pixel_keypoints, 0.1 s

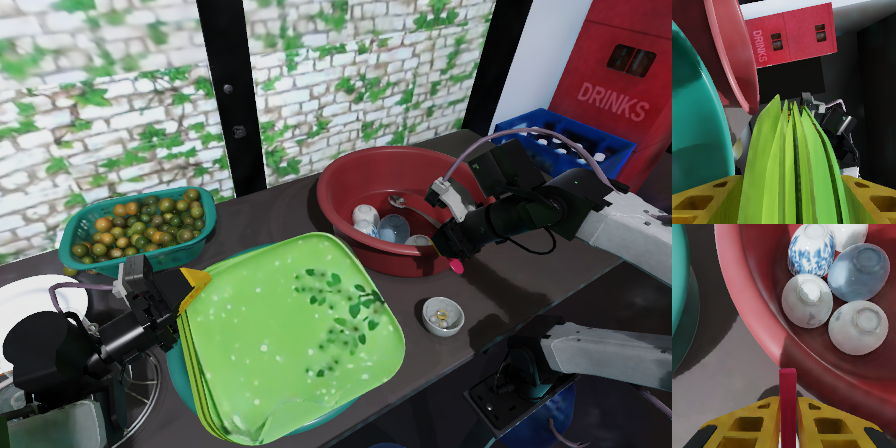R 190 30 652, -42 27 87, 73 -48 49, 7. L -187 93 514, 75 -48 45, 7 -63 -78, 46. Camera 651, 0 -74 -67

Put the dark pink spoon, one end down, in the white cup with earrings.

R660532488602549494608540490 L286675500370591535373603467
